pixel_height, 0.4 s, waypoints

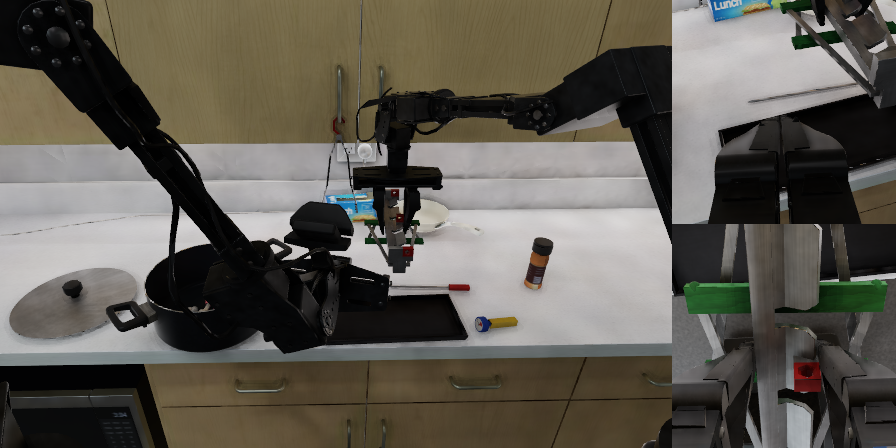R 103 359 661, 2 100 -2, 100 -2 -3, 33. L 9 345 515, 21 26 94, 97 2 -22, 0. Camera 591, 0 47 88, 100 0 0

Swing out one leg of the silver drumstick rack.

R396220243503582501467 L378244279498498499500
